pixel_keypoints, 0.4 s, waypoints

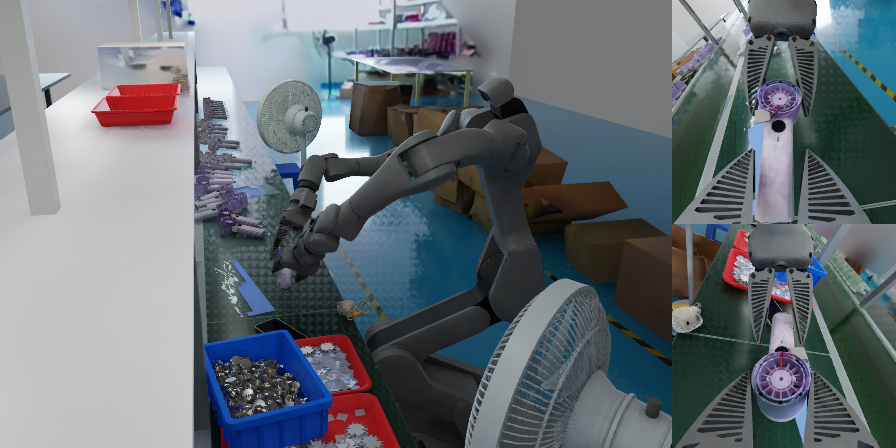R -149 106 1766, -23 85 -47, -90 -37 -23, 74. L -142 140 1691, -36 37 85, 90 36 23, 61. Base. Camera 816, 0 -94 -34

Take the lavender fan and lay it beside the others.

R460500509463559509437544510 L466553492467581493438564492
